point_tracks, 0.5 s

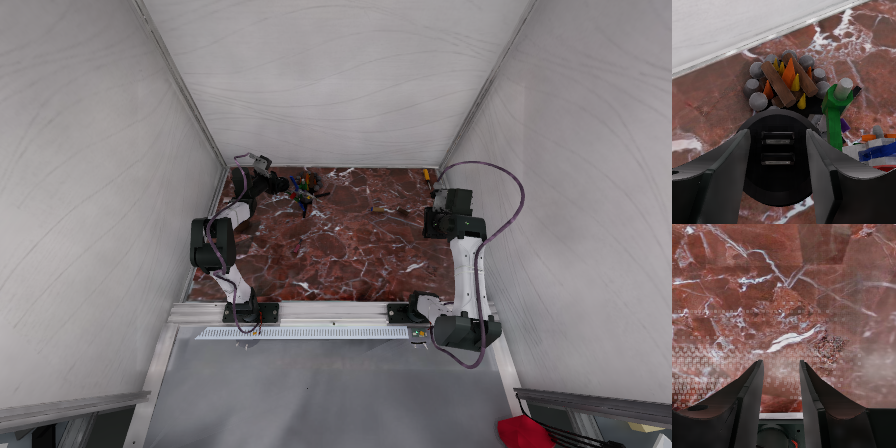R 323 26 846, -1 -7 100, 100 0 1, 25. L -240 -188 1017, 51 -61 61, 85 42 -30, 38. Camera 964, 1 -51 -86
0: (444.2, 235.6, 0.726)
1: (422.1, 231.4, 0.846)
2: (435.0, 231.5, 0.846)
10: (258.4, 194.3, 0.944)
11: (284.1, 181.6, 1.008)
12: (273.3, 176.6, 1.026)

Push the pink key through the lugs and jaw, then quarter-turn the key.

0: (444.2, 235.5, 0.726)
1: (422.1, 231.3, 0.846)
2: (435.1, 231.4, 0.846)
10: (252.4, 199.7, 0.921)
11: (279.3, 187.0, 0.986)
12: (268.4, 181.6, 1.004)
